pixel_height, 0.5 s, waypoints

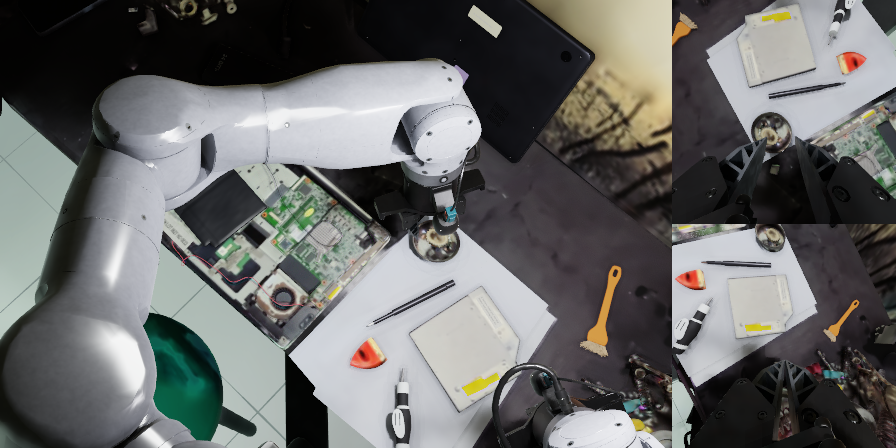R 255 985 97, 5 94 34, 92 -17 35, 0. L 125 1027 342, 9 97 -23, -96 2 -29, 33. Camera 1102, 0 95 32, 100 0 0

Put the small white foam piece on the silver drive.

R579406151500501499500 L423195063505519501499
